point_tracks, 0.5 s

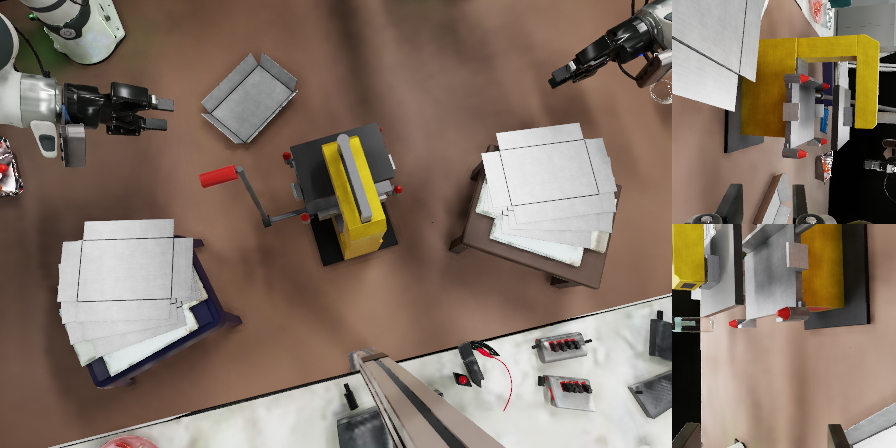R -322 -206 839, 86 -1 51, -48 29 82, 70. L 453 -297 900, -86 45 22, -29 -8 -95, 31. Camera 1078, 0 -21 -98
0: (94.4, 108.0, 0.778)
1: (170.6, 103.4, 0.803)
2: (162.6, 126.9, 0.876)
10: (617.7, 46.4, 0.874)
11: (560.7, 73.2, 0.876)
12: (556.0, 83.1, 0.925)

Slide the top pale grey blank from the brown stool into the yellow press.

0: (162.6, 95.0, 0.929)
1: (215.8, 82.8, 0.892)
2: (224.7, 104.3, 0.980)
10: (601.3, 84.1, 0.985)
11: (561.9, 101.8, 0.949)
12: (550.7, 112.4, 0.999)
